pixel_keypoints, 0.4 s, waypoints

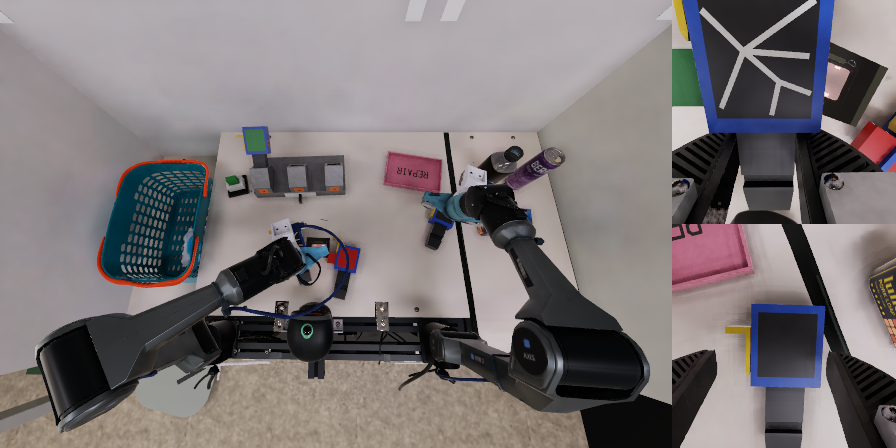R 311 -36 668, 12 2 99, 91 39 -12, 80. L -100 106 644, -3 18 98, 94 -32 8, 36. Camera 698, -1 -28 -96

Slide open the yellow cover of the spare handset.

R629479515593473514630496511 L457556500467555498460560502
